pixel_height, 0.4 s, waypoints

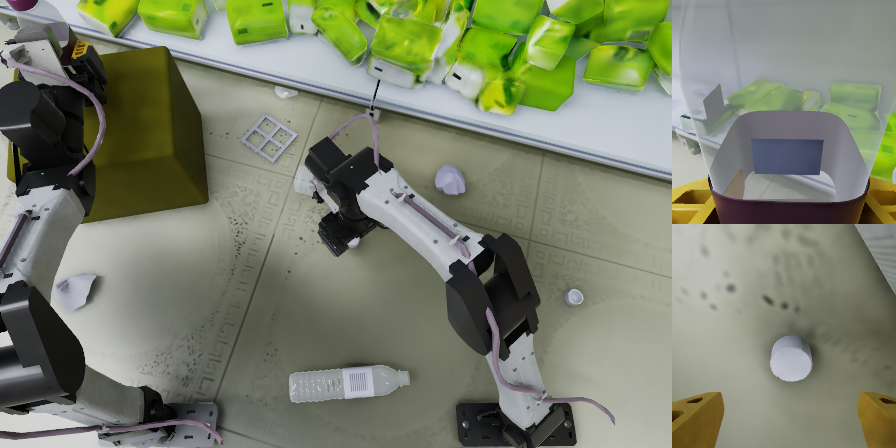R 30 836 280, -1 100 -2, 78 2 63, 67. L -421 581 492, -19 3 98, 98 2 19, 46. Camera 893, 0 94 34, 100 0 0

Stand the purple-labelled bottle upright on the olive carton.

R354232056500499499500 L064055301499498498472
